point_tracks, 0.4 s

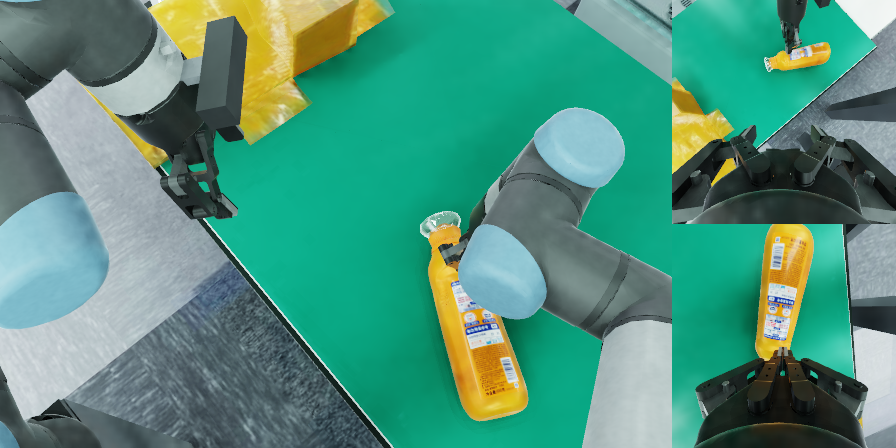R 172 50 784, -17 42 89, -91 28 -30, 1. L -110 -54 612, 30 41 86, 0 90 -43, 85. Camera 841, 0 -42 -91
0: (503.2, 223.9, 0.676)
1: (472.0, 259.2, 0.787)
2: (458.6, 263.8, 0.780)
10: (167.5, 103.8, 0.509)
11: (226.1, 217.1, 0.589)
12: (234.1, 130.0, 0.635)

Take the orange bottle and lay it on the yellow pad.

0: (503.2, 224.2, 0.677)
1: (484.5, 255.0, 0.793)
2: (445.7, 268.5, 0.775)
10: (167.7, 103.1, 0.508)
11: (226.4, 216.6, 0.588)
12: (234.3, 129.5, 0.634)
